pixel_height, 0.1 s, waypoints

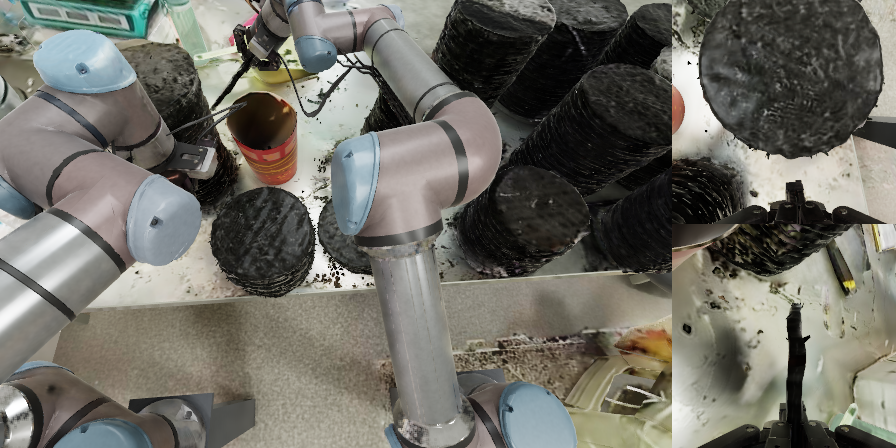R -210 585 741, -57 80 19, -76 -60 26, 7. L -248 541 292, 0 100 0, -14 0 -99, 0. Camera 749, 4 90 44, 100 -4 0

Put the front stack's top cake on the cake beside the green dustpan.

R248071146501499500493 L195211194500500500501
